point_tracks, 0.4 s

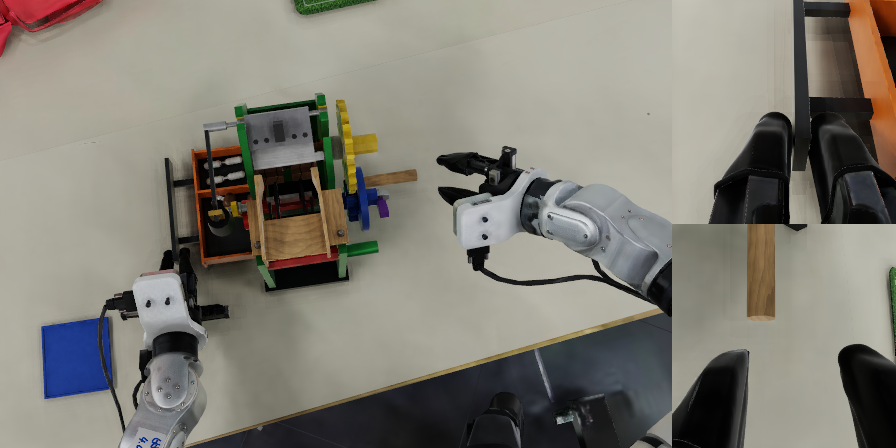R 125 -53 783, -71 -29 64, -11 -86 -50, 33. L -187 41 822, -13 -80 58, 99 -13 4, 5. Camera 835, 0 -25 -97
0: (545.1, 206.1, 0.706)
1: (448.6, 197.6, 0.796)
2: (447.3, 155.1, 0.770)
10: (175.6, 352.5, 0.752)
11: (186.7, 257.7, 0.823)
12: (165.4, 260.5, 0.822)

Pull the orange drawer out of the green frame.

0: (545.2, 206.0, 0.706)
1: (448.7, 198.0, 0.797)
2: (447.4, 154.5, 0.769)
10: (171.9, 353.9, 0.752)
11: (179.5, 259.8, 0.823)
12: (162.4, 262.4, 0.822)
